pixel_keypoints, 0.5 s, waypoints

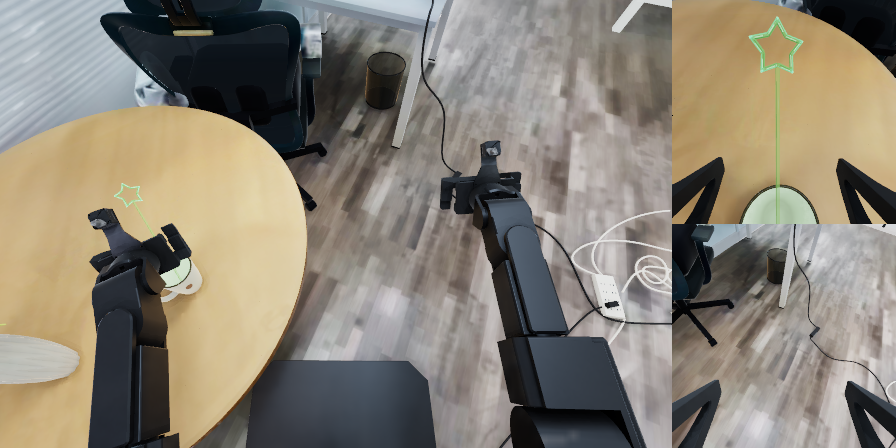R 286 -92 640, 8 -47 88, 99 -7 -12, 99. L -354 32 570, -34 -39 86, 89 -42 17, 90. Base. Camera 670, 1 -48 -88

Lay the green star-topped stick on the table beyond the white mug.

R654470500604440500662433500 L308575550336519535307538552
